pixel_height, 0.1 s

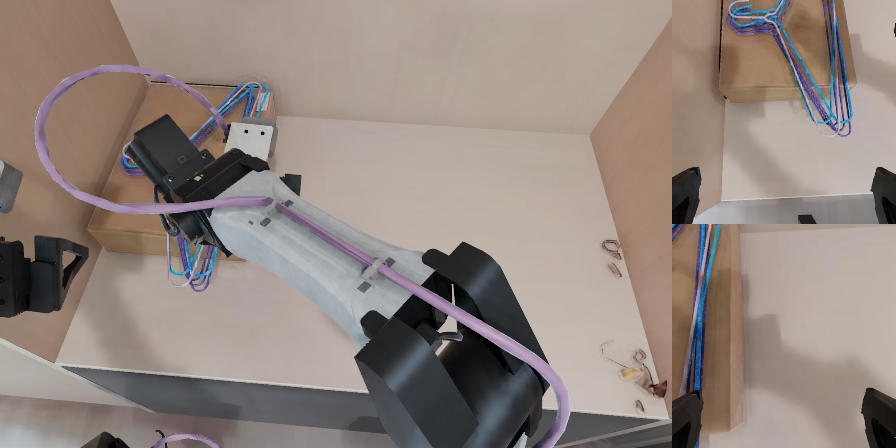R -103 504 367, 13 71 69, 99 -3 -16, 79. L -311 407 218, 10 74 66, 99 -1 -13, 89. Camera 705, 0 85 52, 100 0 0

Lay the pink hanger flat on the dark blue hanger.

R268190208501500502502 L035250298500500500501
